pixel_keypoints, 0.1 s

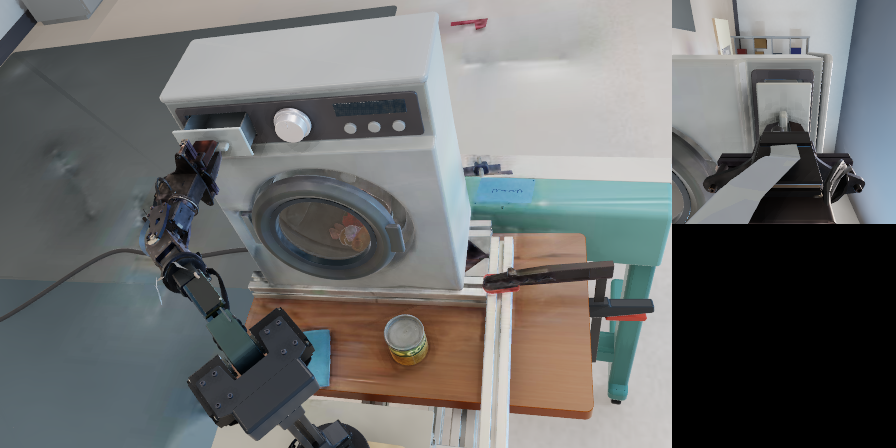R -171 -99 813, 21 -79 58, -26 -61 -75, 7. Camera 923, -26 -62 -74

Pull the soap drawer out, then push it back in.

R338506489374409487367393494
